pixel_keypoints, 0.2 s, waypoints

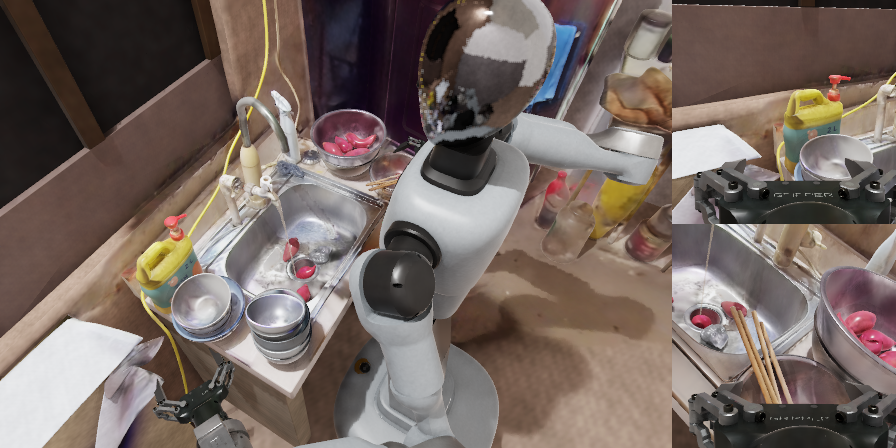R 187 -175 1346, -76 31 57, -14 -93 33, 102. L -289 264 818, -56 -42 72, 81 -45 37, 102. Camera 1039, -1 -64 -77

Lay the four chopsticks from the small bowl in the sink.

R590414483560465481550411475
